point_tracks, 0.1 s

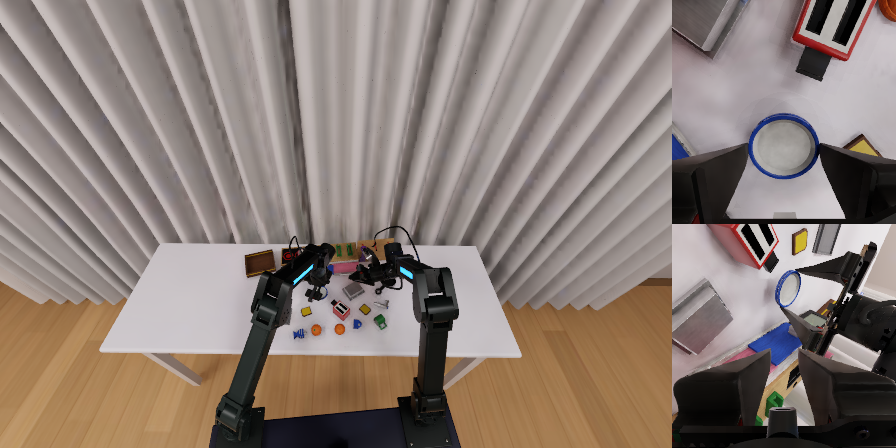R 64 206 1023, -80 29 53, -60 -39 -70, 22. L -62 268 1077, 0 68 73, -36 69 -63, 57. Camera 1016, 0 -68 -73
0: (381.5, 272.7, 0.960)
1: (356.2, 280.3, 1.038)
2: (349.9, 277.5, 1.008)
10: (318.7, 275.2, 0.988)
11: (316.3, 300.0, 1.052)
12: (324.1, 283.6, 1.101)

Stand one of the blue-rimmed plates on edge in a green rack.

0: (381.5, 272.7, 0.960)
1: (356.3, 280.4, 1.038)
2: (349.9, 277.4, 1.008)
10: (318.3, 274.1, 0.982)
11: (316.5, 297.7, 1.050)
12: (323.1, 283.8, 1.091)
